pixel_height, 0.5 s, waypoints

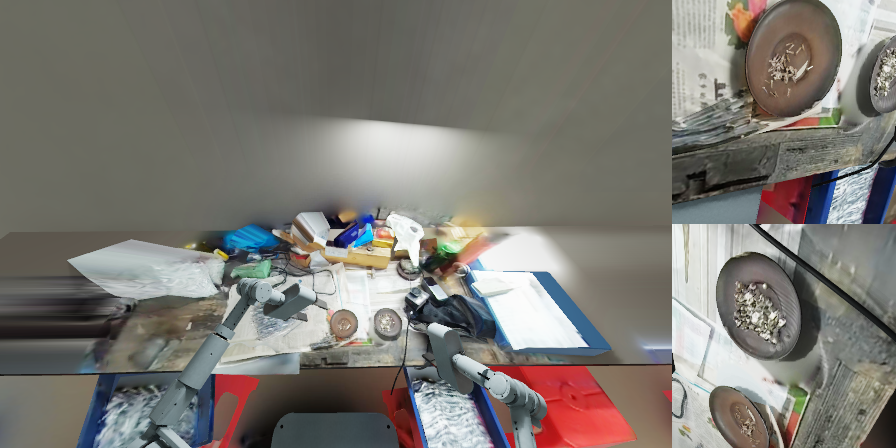R 298 824 261, -15 82 55, 22 57 -79, 88. L -76 824 362, 56 82 14, 79 -57 21, 88. Base. Camera 970, 0 71 70, 100 0 0

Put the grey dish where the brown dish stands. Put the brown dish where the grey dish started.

R424341147500500500500 B526500500
